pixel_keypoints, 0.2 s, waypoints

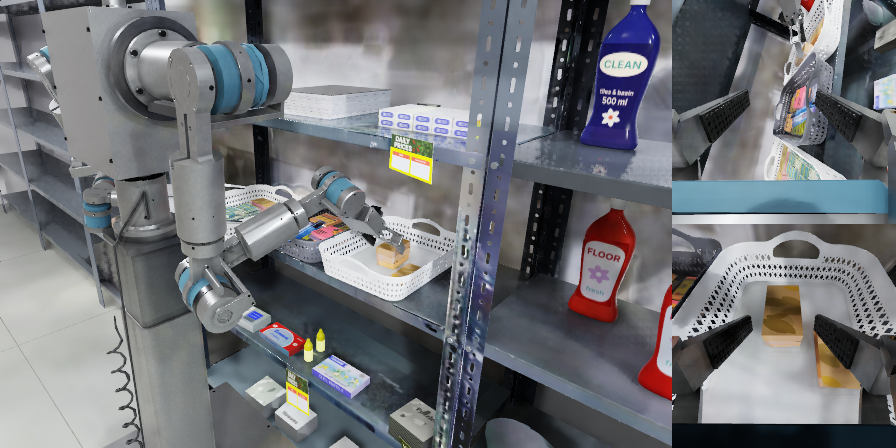R 136 59 1198, 44 41 80, 80 22 -56, 79. L -245 -50 1215, 96 6 26, -6 100 1, 84. Camera 551, 1 -93 -37

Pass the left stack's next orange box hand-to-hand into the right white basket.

R535492492535513494570528490 L362467500407503500409441500
